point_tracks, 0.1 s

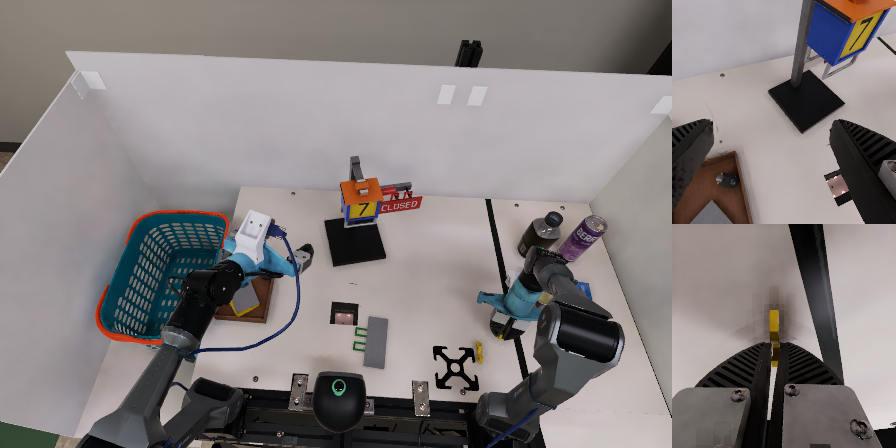R 405 265 951, -11 76 64, 94 29 -19, 6. L -113 38 849, 39 -28 88, 90 33 -30, 96. Camera 952, 1 -57 -82
0: (522.3, 301.4, 0.874)
1: (496.6, 330.6, 0.953)
2: (507.3, 334.3, 0.949)
10: (252.2, 261.4, 0.744)
11: (307.5, 250.6, 0.832)
12: (261.8, 232.4, 0.867)

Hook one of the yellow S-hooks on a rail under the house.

0: (523.6, 301.2, 0.866)
1: (498.6, 329.6, 0.948)
2: (506.9, 332.4, 0.945)
10: (252.2, 261.4, 0.744)
11: (307.5, 250.6, 0.832)
12: (261.7, 232.4, 0.867)
